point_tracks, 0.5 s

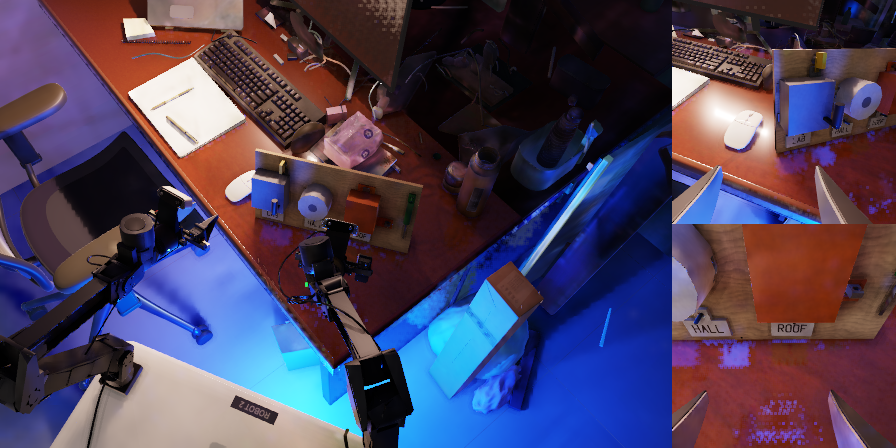R 10 65 1294, 20 -30 93, 96 23 -14, 86. L -292 -24 1250, 56 -50 66, 82 42 -38, 65. Camera 1244, 0 -51 -86
0: (328.8, 272.4, 1.182)
1: (317.7, 247.2, 1.301)
2: (363.0, 258.1, 1.286)
10: (161.2, 241.5, 1.171)
11: (217.4, 221.1, 1.233)
12: (189.0, 205.0, 1.266)

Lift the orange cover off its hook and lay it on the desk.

0: (341.2, 264.0, 1.189)
1: (330.9, 224.7, 1.289)
2: (377.0, 235.4, 1.275)
10: (161.3, 241.6, 1.171)
11: (217.5, 221.2, 1.233)
12: (189.1, 205.1, 1.266)
